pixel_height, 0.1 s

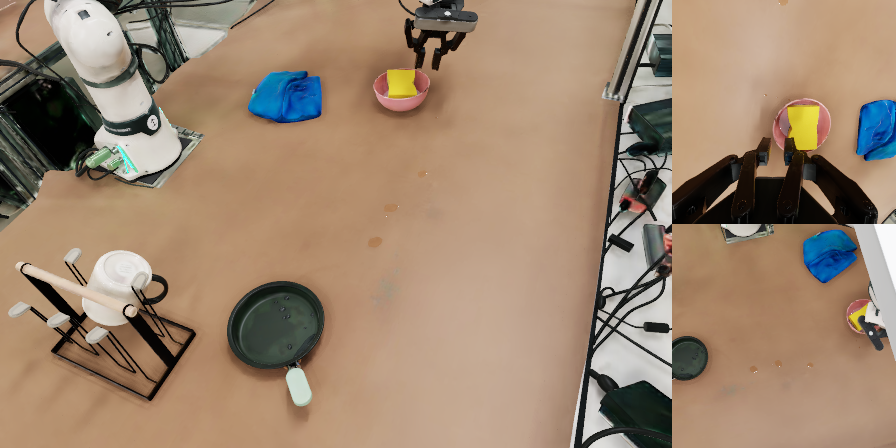R 137 626 1031, -16 97 15, -98 -17 4, 20. Camera 730, -9 75 66, 99 13 0

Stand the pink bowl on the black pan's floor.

R433068093487500507501
